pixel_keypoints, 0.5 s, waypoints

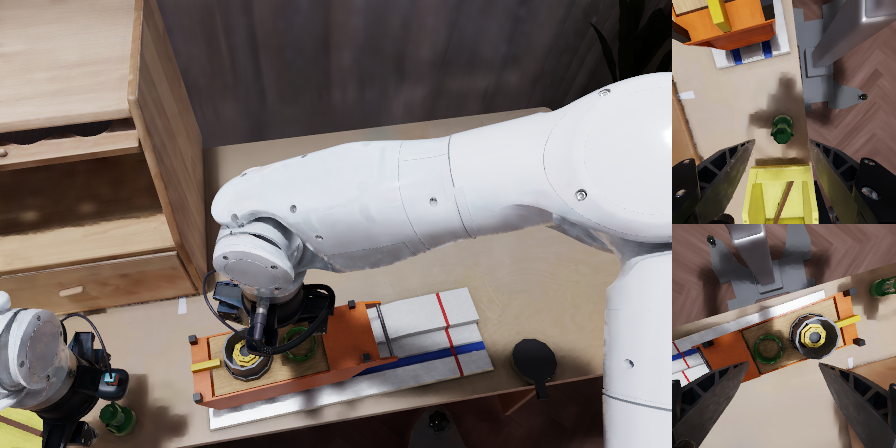R -78 134 686, -1 54 84, -99 -11 6, 85. L -329 254 687, 0 54 84, 1 84 -54, 62. Camera 817, 0 -55 -84

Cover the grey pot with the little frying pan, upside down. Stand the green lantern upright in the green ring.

R591571583615631574540624569 L222740500256819502270732498
